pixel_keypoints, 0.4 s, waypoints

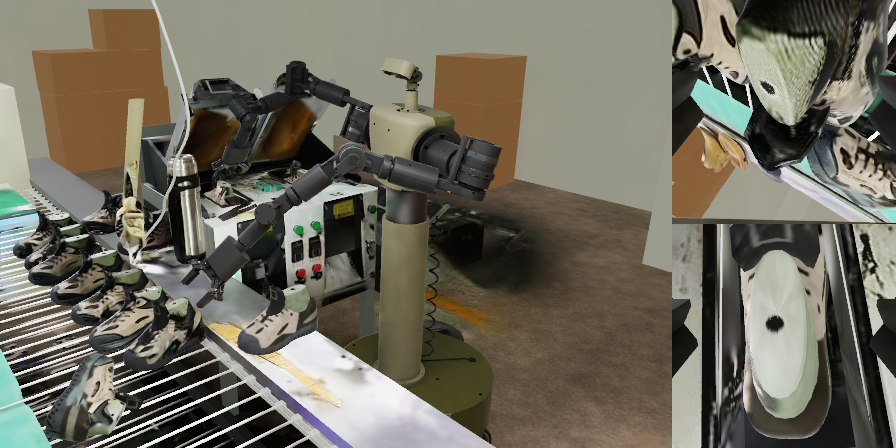R -453 -203 2454, -39 54 75, 84 -13 52, 77. L -417 205 1703, -71 69 12, 58 68 -45, 76. Camera 897, 0 -94 -34

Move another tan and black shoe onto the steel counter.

R399400500382429501401426499 L382574505360635501345596506
